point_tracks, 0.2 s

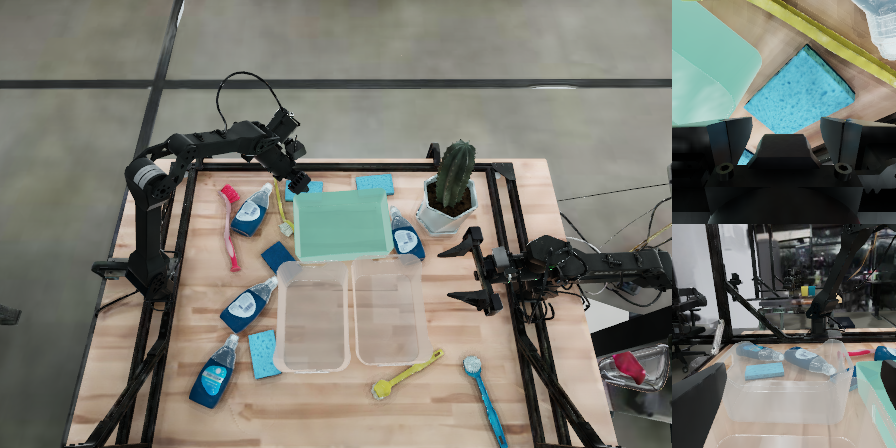R 231 106 869, -99 9 -8, -11 -88 46, 80. L -100 -109 1150, 47 41 78, -58 -53 62, 60. Camera 1043, 0 -42 -91
0: (502.9, 269.3, 0.878)
1: (453.1, 298.0, 0.846)
2: (441.8, 252.9, 0.892)
10: (274.3, 161.3, 1.056)
11: (292.3, 177.5, 1.175)
12: (307.4, 191.3, 1.125)

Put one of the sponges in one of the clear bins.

10: (271.9, 159.8, 1.053)
11: (290.9, 175.5, 1.172)
12: (304.3, 190.9, 1.123)
